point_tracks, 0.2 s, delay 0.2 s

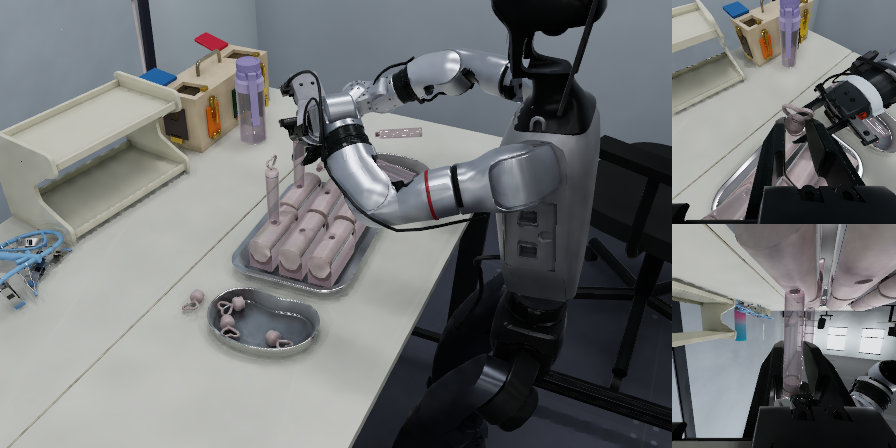R -63 -118 1213, -62 72 -32, 75 41 -52, 20. L -65 -159 1175, -33 -1 94, 92 -20 33, 21. Camera 735, 0 -81 -58
0: (342.2, 113.9, 1.251)
1: (293.1, 154.5, 1.223)
2: (309.0, 162.5, 1.202)
10: (320.5, 122.9, 1.062)
11: (309.8, 130.5, 1.181)
12: (287.8, 134.1, 1.168)

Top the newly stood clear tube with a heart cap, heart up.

0: (341.9, 114.5, 1.251)
1: (295.6, 156.6, 1.219)
2: (307.4, 162.2, 1.204)
10: (324.8, 143.5, 1.068)
11: (308.8, 136.8, 1.183)
12: (292.7, 139.7, 1.173)
